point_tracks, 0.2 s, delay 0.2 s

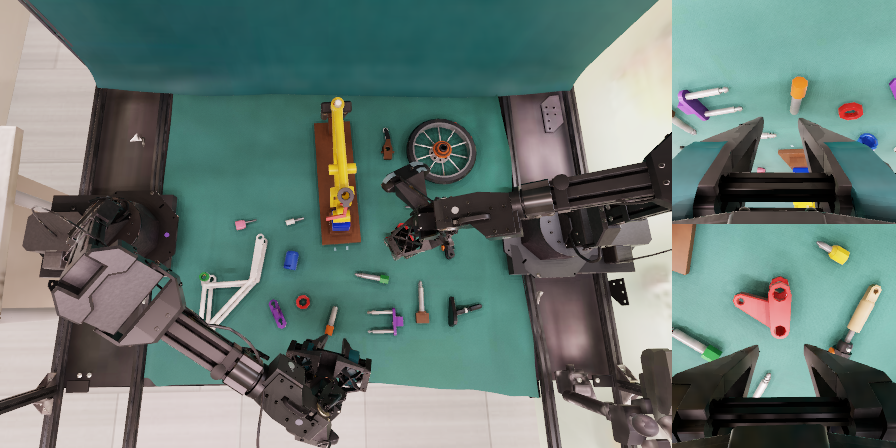R 170 33 728, 1 22 98, 89 -44 9, 39. L -3 238 691, 14 -18 97, -97 -20 10, 30. Camera 793, 2 -22 -97
0: (431.0, 227.8, 0.611)
1: (403.9, 245.9, 0.725)
2: (428.4, 233.5, 0.730)
10: (324.3, 379.4, 0.574)
11: (322.4, 339.4, 0.693)
12: (346.6, 345.3, 0.689)

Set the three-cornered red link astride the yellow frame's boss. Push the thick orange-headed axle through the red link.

0: (431.0, 227.8, 0.611)
1: (404.2, 245.8, 0.725)
2: (428.2, 233.6, 0.730)
10: (319.7, 383.0, 0.579)
11: (316.6, 340.6, 0.697)
12: (340.5, 347.5, 0.694)
